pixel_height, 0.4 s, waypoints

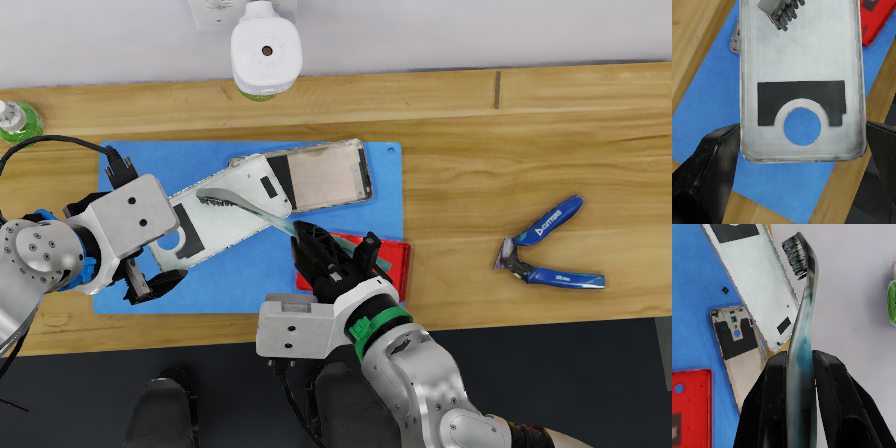R 14 702 112, -53 48 70, 11 -77 62, 14. L -116 745 116, 51 82 25, 48 -2 -88, 69. Camera 864, 6 98 18, 100 -6 0

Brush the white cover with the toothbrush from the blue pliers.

R369230162485524519486 L160240119500500500459
